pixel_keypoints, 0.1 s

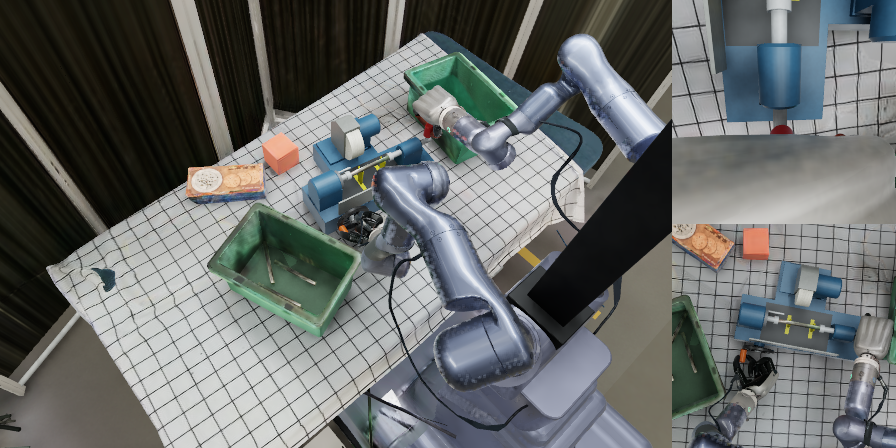R 235 -239 1235, -5 46 89, -49 -79 38, 22, tips -12 95 116, -28 116 142, -27 72 89, -41 85 76, -54 84 63. L 23 23 1196, -88 2 48, 48 0 88, 33, tips 2 97 116, 18 127 137, 22 85 85, 38 88 75, 62 88 84. Camera 1081, 0 -53 -85

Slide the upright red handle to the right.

R604309500596364502590352498l500500500 L557513497518513500505514494t500500499i500499500m500500500r500500500l500500500
